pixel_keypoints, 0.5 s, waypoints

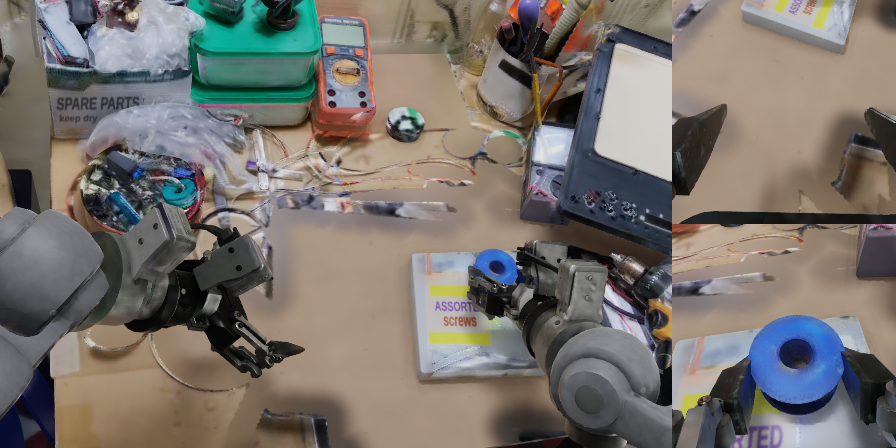R 197 60 1036, -17 -28 94, 98 1 19, 54. L -54 94 861, 60 18 78, 40 78 -49, 88. Camera 876, 15 -58 -80

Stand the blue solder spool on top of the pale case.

R694624500621571499690570502 L366615500468698500431570500
